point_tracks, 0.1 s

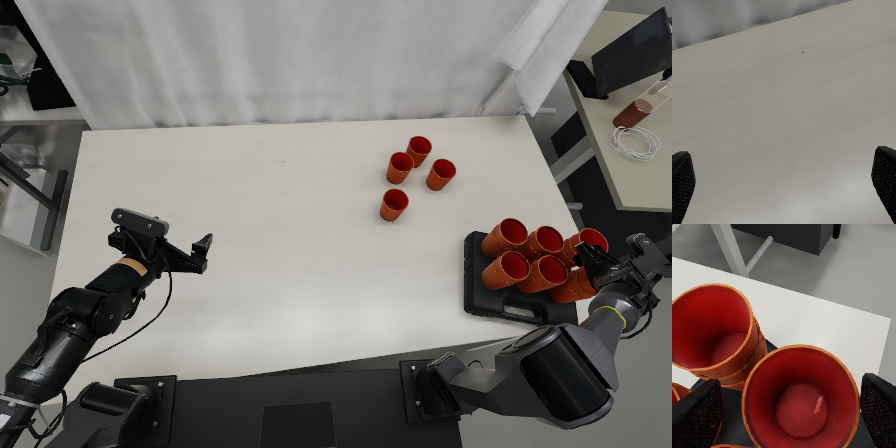R 566 106 752, 49 0 87, 51 81 -28, 76. L -286 16 654, 15 -44 88, 96 29 -2, 98. Camera 865, 11 -43 -90
0: (614.9, 282.3, 0.647)
1: (587.4, 254.9, 0.766)
2: (620.3, 293.8, 0.739)
10: (138.5, 268.8, 0.548)
11: (211.1, 241.9, 0.653)
12: (150.1, 223.2, 0.655)

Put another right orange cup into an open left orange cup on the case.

0: (609.9, 256.0, 0.619)
1: (575.8, 229.3, 0.739)
2: (613.7, 264.5, 0.716)
10: (138.4, 268.8, 0.548)
11: (211.3, 242.1, 0.653)
12: (149.9, 223.1, 0.655)
